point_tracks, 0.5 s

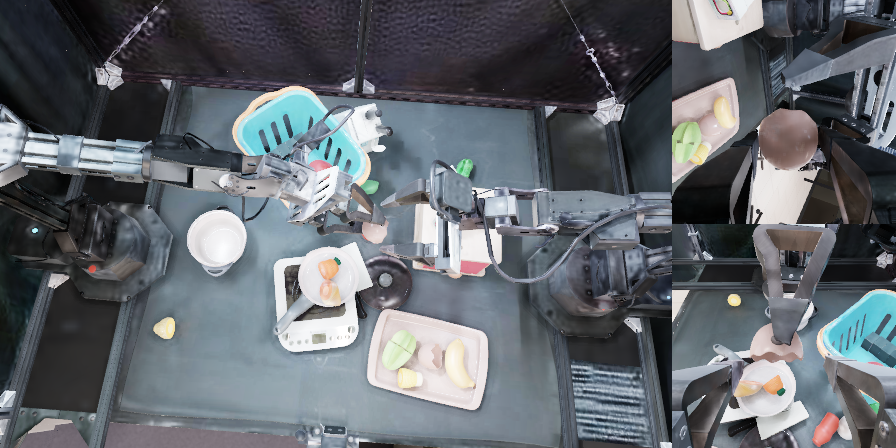R 79 3 694, -89 8 44, 8 -94 33, 63. L 53 0 689, 87 28 41, 47 -24 -85, 41. Camera 923, 2 -34 -94
0: (468.6, 219.6, 0.641)
1: (386.6, 252.2, 0.680)
2: (389.0, 201.0, 0.707)
10: (299.2, 200.1, 0.641)
11: (382.1, 219.2, 0.664)
12: (360.5, 229.0, 0.715)

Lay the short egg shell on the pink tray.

0: (455.9, 220.8, 0.642)
1: (374.4, 253.9, 0.678)
2: (376.9, 202.0, 0.707)
10: (299.2, 200.1, 0.641)
11: (374.5, 222.7, 0.681)
12: (367.4, 225.9, 0.698)
